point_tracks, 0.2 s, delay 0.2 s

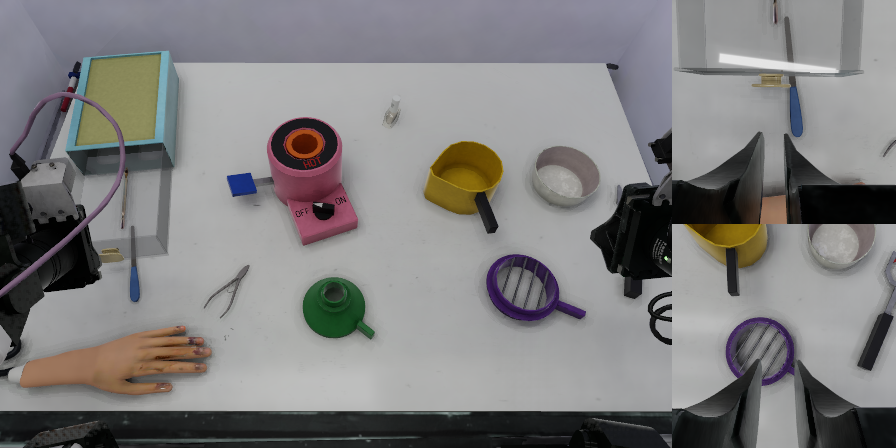R 329 9 583, -9 -42 90, 99 -9 6, 21. L -343 48 676, -10 -23 97, 99 -12 7, 12. Camera 727, 1 -51 -86
0: (683.6, 284.7, 0.475)
1: (593.7, 233.0, 0.582)
2: (626.5, 230.0, 0.585)
10: (47.7, 289.5, 0.560)
11: (100.7, 256.9, 0.677)
12: (77.3, 259.7, 0.675)

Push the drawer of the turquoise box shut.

0: (683.5, 284.9, 0.475)
1: (593.1, 233.3, 0.582)
2: (626.7, 230.2, 0.585)
10: (66.7, 319.0, 0.604)
11: (106.3, 270.8, 0.714)
12: (91.8, 272.4, 0.712)
